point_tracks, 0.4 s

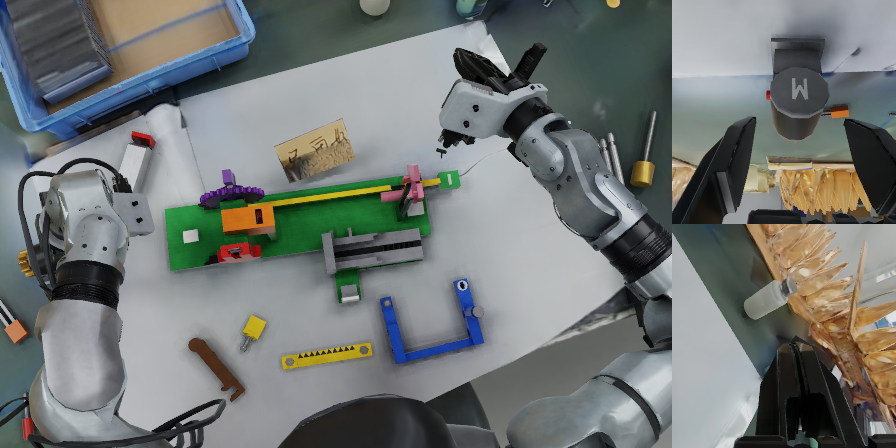R 144 -189 698, -49 -72 49, 34 -68 -65, 0. L -333 29 750, -47 32 82, 31 93 -18, 59. Camera 824, 0 -18 -98
0: (531.6, 124.7, 0.639)
1: (458.8, 64.4, 0.705)
2: (467.1, 49.3, 0.692)
10: (73.3, 216.0, 0.651)
11: (69.2, 279.0, 0.742)
12: (54.1, 218.0, 0.757)

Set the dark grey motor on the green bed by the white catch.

10: (74.0, 217.2, 0.656)
11: (69.9, 279.4, 0.748)
12: (54.9, 217.8, 0.762)
